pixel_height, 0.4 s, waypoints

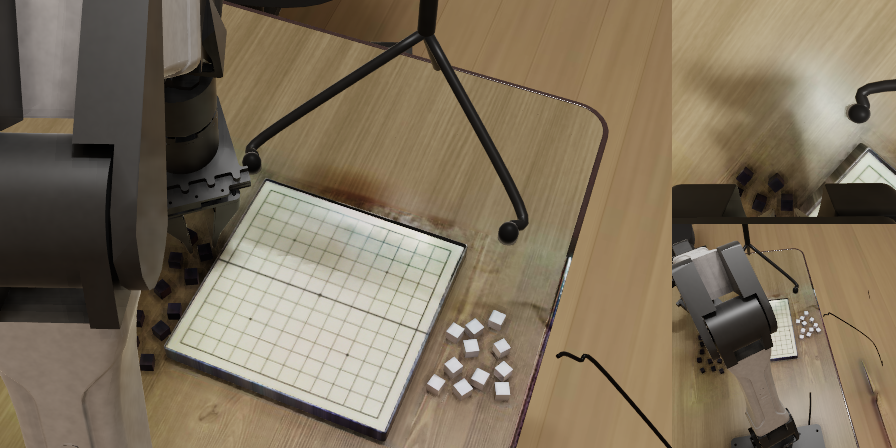R -112 667 490, -8 97 22, 95 1 31, 17. Camera 697, 0 80 60, 100 0 0

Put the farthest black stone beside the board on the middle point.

R203246015501500500500
